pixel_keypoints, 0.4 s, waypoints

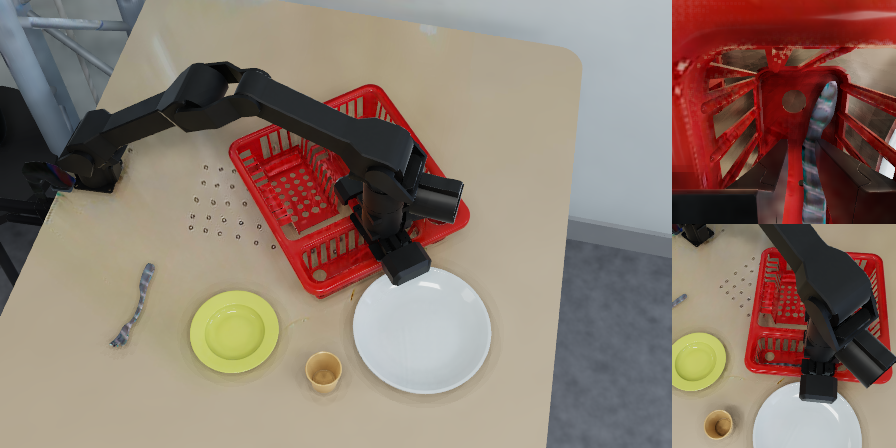R 64 39 1268, 0 53 85, 46 75 -47, 16. Camera 1133, 0 -50 -86

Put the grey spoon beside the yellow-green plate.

R547470493534516496548548495
